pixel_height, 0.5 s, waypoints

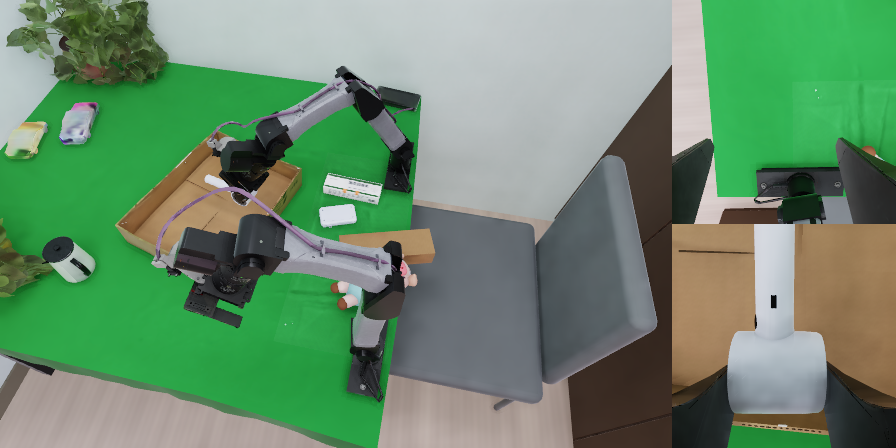R -261 972 738, -59 79 20, 45 10 89, 55. L -198 779 330, -45 89 10, 22 0 98, 87. Camera 1093, 0 84 54, 100 0 0

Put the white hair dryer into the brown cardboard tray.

R241191116502505501486 L234299314
